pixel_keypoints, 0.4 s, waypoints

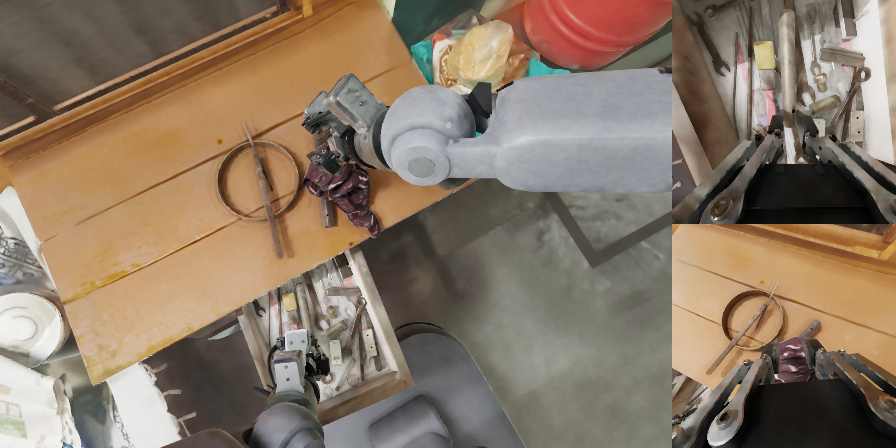R -34 -129 671, -44 -12 89, 55 -82 15, 34. L -55 237 807, 2 -18 98, 99 -11 -4, 18. Camera 751, 0 -17 -99

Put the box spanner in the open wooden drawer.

R483370517451398519466365517 L467718507478671507468671506
